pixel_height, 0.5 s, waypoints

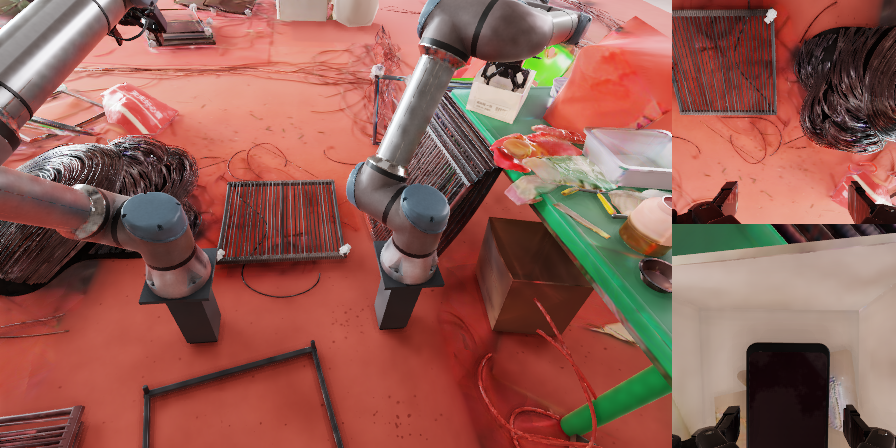R 609 535 1210, 0 100 0, -83 0 56, 83. L -452 323 904, -4 87 50, -100 0 -9, 87. Camera 1057, 4 71 70, 100 -6 0

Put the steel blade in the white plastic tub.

R504076623500501500451
